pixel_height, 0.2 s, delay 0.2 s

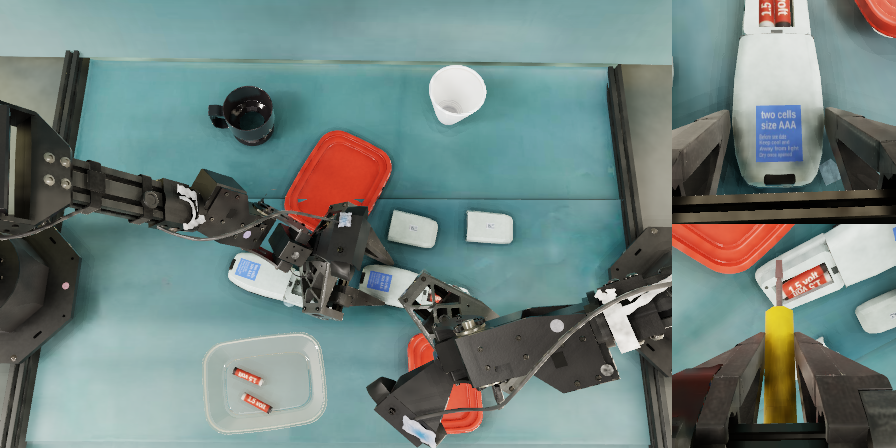R 149 723 100, 12 96 27, -76 -9 64, 15. L 63 812 162, 77 61 -19, -24 0 -97, 53. Camera 835, 0 96 29, 100 0 0

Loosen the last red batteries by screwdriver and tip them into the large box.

R452311116525475486485 L381282021500499502460
